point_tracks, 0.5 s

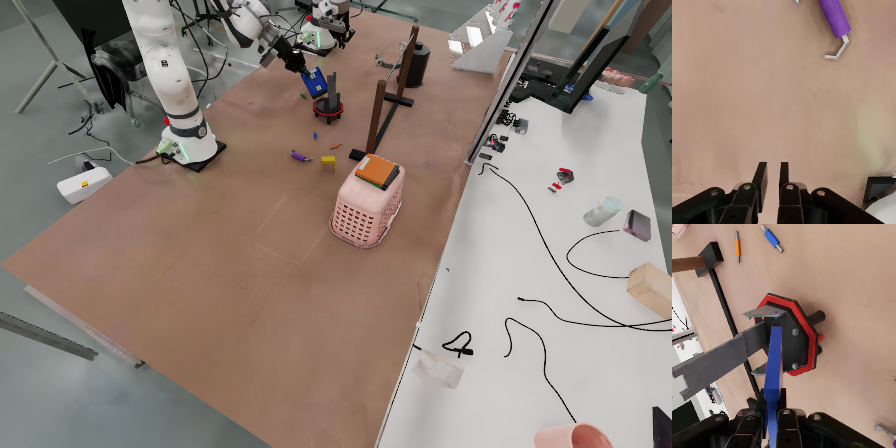R -127 -643 1312, 69 55 48, -56 -2 83, 12. L 29 -861 1474, 6 37 93, -90 -39 21, 14. Camera 871, 6 -58 -81
0: (284.6, 51.0, 1.254)
1: (308.0, 72.4, 1.298)
2: (304.5, 75.3, 1.325)
10: (340.8, 20.5, 1.363)
11: (338.8, 44.1, 1.478)
12: (345.2, 45.9, 1.470)

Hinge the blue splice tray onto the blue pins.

0: (286.7, 53.7, 1.259)
1: (309.4, 75.3, 1.307)
2: (307.1, 77.1, 1.324)
10: (340.9, 20.5, 1.363)
11: (338.9, 44.1, 1.478)
12: (345.3, 45.9, 1.470)
